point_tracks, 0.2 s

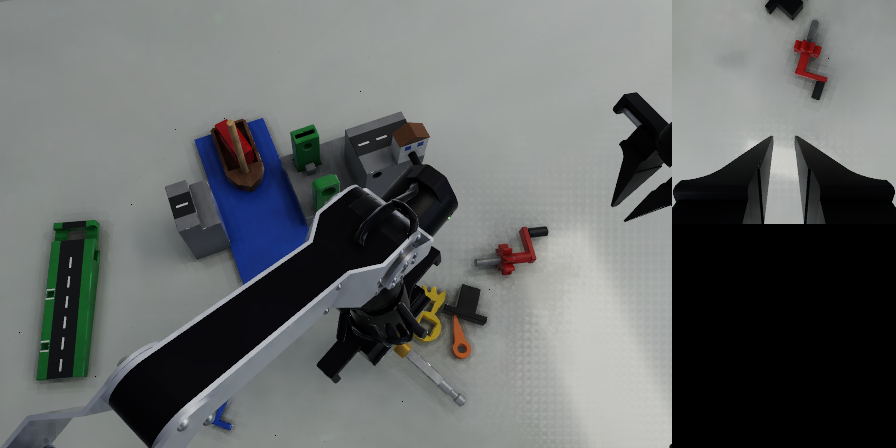R 321 -19 576, -21 58 79, -40 -78 48, 19. L 64 128 585, 23 52 82, -67 70 -26, 18. Camera 636, 0 -42 -91
0: (710.9, 127.5, 0.482)
1: (639.0, 220.7, 0.567)
2: (615.5, 193.4, 0.585)
10: (375.3, 294.1, 0.487)
11: (382.1, 351.0, 0.581)
12: (403.8, 325.4, 0.590)

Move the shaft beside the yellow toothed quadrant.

0: (714.1, 127.7, 0.479)
1: (640.6, 220.5, 0.565)
2: (616.4, 192.2, 0.584)
10: (383.3, 294.7, 0.478)
11: (390.0, 343.5, 0.576)
12: (403.5, 331.7, 0.580)
